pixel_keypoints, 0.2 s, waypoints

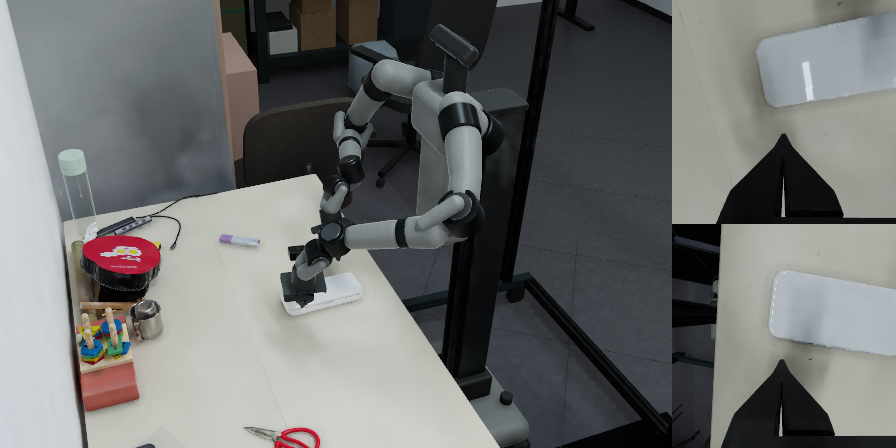R 4 87 1984, 15 92 35, -87 29 -40, 0. L -84 194 1815, -8 66 75, 98 -10 19, 0. Camera 1254, 0 -83 -56

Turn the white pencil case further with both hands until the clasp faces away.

R475483506484544506477547506 L495579496497623496489625496
